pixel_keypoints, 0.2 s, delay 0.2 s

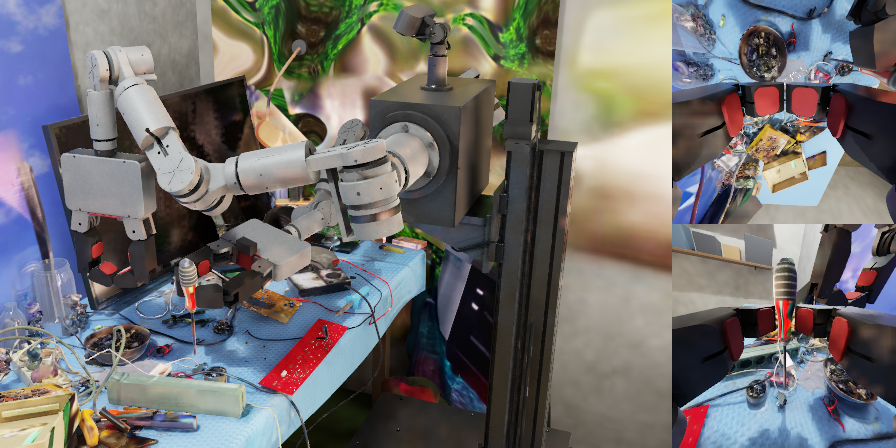R -295 138 1573, -62 36 -70, -78 -34 52, 4. L -435 137 1594, 0 94 34, 93 13 -35, 0. Camera 866, 0 -94 -34

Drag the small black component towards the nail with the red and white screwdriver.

R403577495363618497357611494 L279519500
